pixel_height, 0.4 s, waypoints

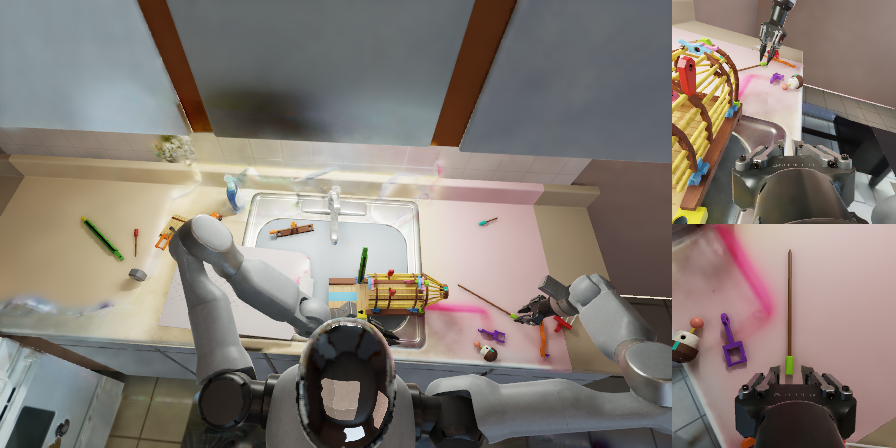R 588 1207 399, -21 97 14, 56 0 83, 31. L 192 1170 311, 84 54 -6, 7 -22 -97, 13. Camera 1228, 1 85 52, 100 -1 0

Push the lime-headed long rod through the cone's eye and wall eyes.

R516317012500500500500 L397341059500500500501
